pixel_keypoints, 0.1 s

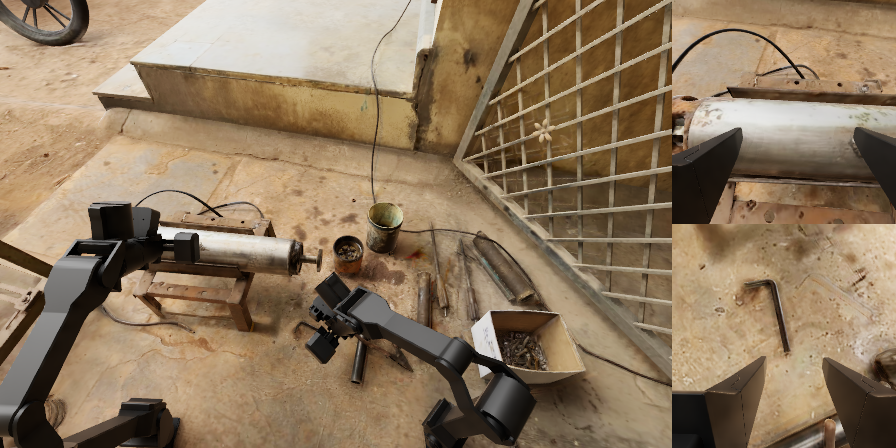R -10 265 811, -30 40 86, 64 -59 50, 45. L -373 34 720, 3 -18 98, 100 4 -2, 86. Camera 863, 1 -62 -78

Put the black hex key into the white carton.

R508654497483682492499646499 L302544500359524500313521500
